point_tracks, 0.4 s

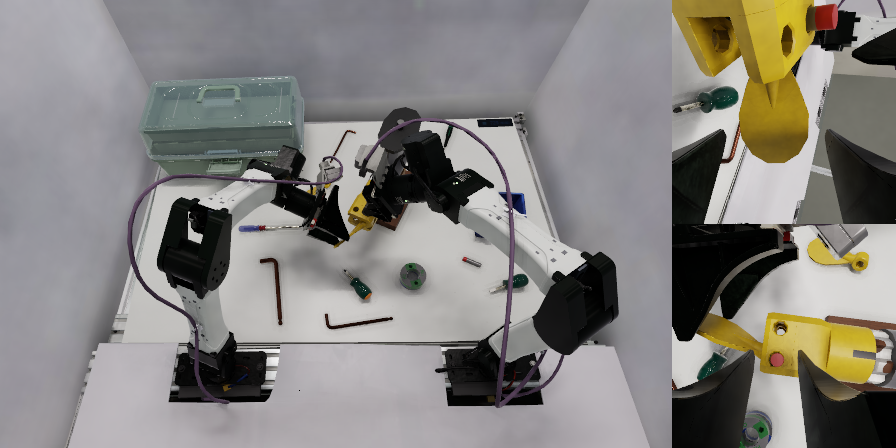R 70 -44 865, -75 4 66, 34 -83 44, 34. L 10 31 898, 90 41 18, 27 -17 -95, 81. Camera 946, -2 -50 -87
0: (416.3, 199.8, 0.785)
1: (364.1, 214.3, 0.853)
2: (371.7, 194.3, 0.877)
10: (292.2, 216.1, 0.877)
11: (346.9, 234.5, 0.851)
12: (334.6, 240.7, 0.946)

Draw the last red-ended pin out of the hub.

0: (416.9, 204.0, 0.807)
1: (365.4, 219.4, 0.871)
2: (371.8, 199.6, 0.896)
10: (298.2, 217.4, 0.885)
11: (353.1, 234.7, 0.861)
12: (339.1, 241.8, 0.956)
